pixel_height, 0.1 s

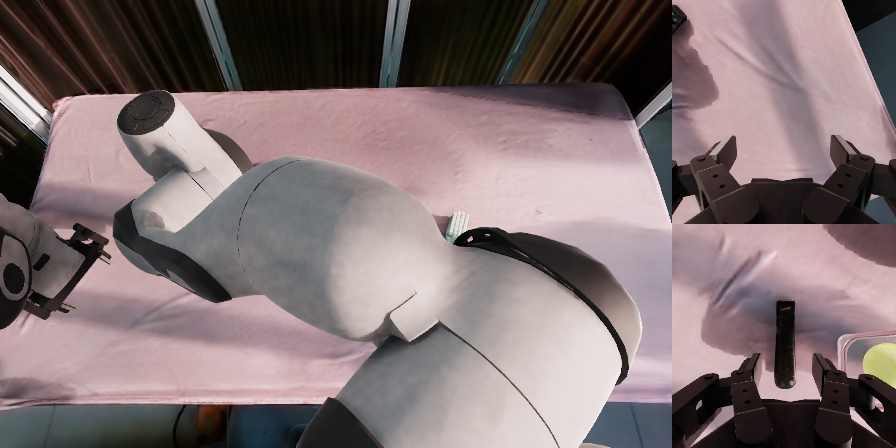R -217 724 321, 1 100 3, 97 -2 23, 46. L -414 682 193, 0 100 0, -47 0 -88, 82. Camera 846, -1 92 40, 100 1 0

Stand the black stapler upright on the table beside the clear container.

R222222131496500501500 L087282164
